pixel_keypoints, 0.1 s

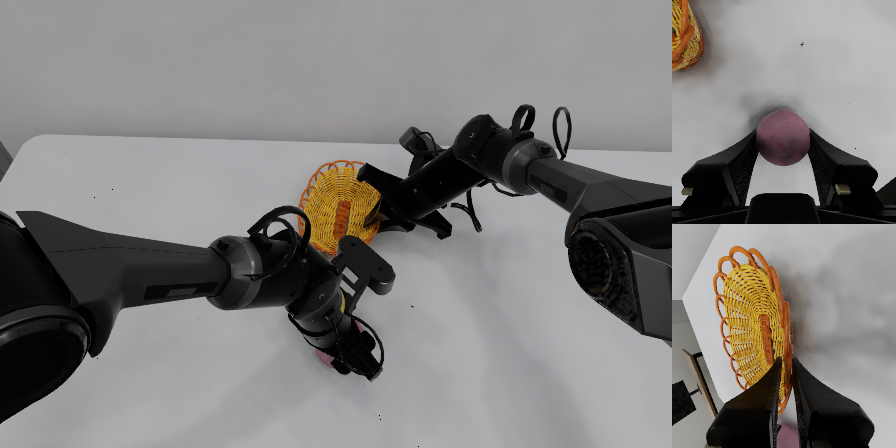R 56 -3 758, -58 38 72, 78 52 35, 10. L 5 149 659, 19 45 87, 67 59 -45, 55. Camera 636, 0 -61 -79

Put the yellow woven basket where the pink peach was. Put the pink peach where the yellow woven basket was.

R598425470534477476545488471 L483617466521691475486637469
